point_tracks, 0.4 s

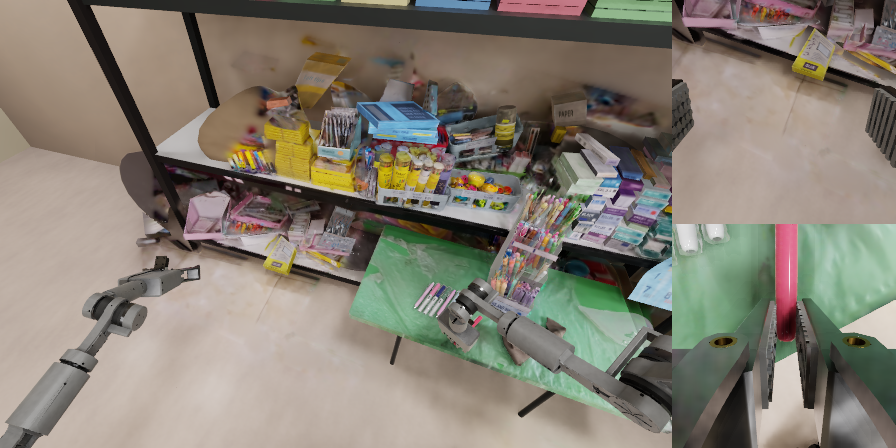R 356 346 944, 29 49 82, 64 54 -55, 10. L -435 129 908, 1 -7 100, 100 -3 -1, 81. Base. Camera 957, -1 -71 -71
0: (457.4, 332.6, 0.845)
1: (452.4, 337.4, 0.952)
2: (461.0, 345.0, 0.935)
10: (159.1, 279.4, 0.788)
11: (200.5, 268.8, 0.907)
12: (165.3, 269.8, 0.909)
base: (0.000, 0.000, 0.000)

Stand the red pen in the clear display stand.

0: (458.3, 330.8, 0.835)
1: (454.1, 336.8, 0.940)
2: (460.7, 342.6, 0.927)
